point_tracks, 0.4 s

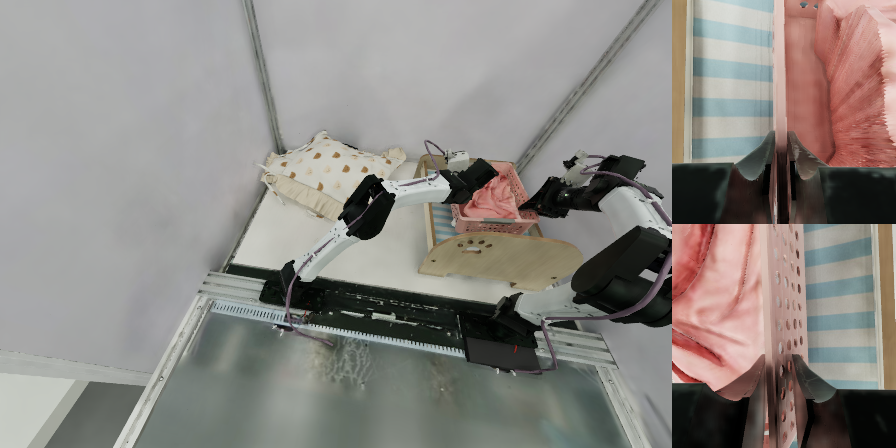R 598 -52 713, -4 -16 99, 93 36 10, 17. L 416 -105 805, 35 -30 89, 92 -7 -39, 7. Camera 734, 0 -62 -79
0: (567.1, 211.3, 0.595)
1: (522.1, 205.2, 0.711)
2: (532.0, 209.5, 0.715)
10: (458.0, 201.5, 0.698)
11: (458.1, 193.8, 0.799)
12: (449.5, 194.7, 0.810)

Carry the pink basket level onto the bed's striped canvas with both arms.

0: (556.3, 219.5, 0.631)
1: (515.3, 213.2, 0.747)
2: (520.3, 215.0, 0.750)
10: (455.5, 206.7, 0.712)
11: (453.5, 197.1, 0.815)
12: (447.3, 197.8, 0.822)
